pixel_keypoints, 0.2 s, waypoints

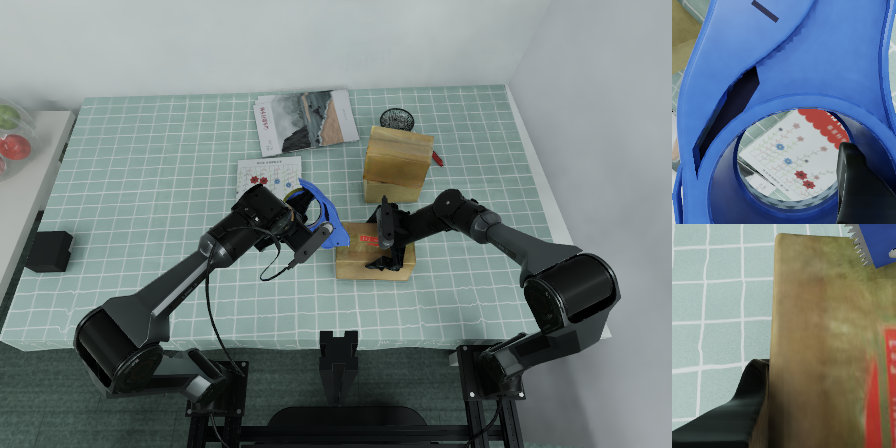R 76 47 864, -66 34 67, 0 -89 45, 94. L -89 1 790, 8 9 99, -70 72 -1, 19. Camera 891, 1 -46 -89

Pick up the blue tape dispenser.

R577504505536566504534493508 L415504484434526482441511483
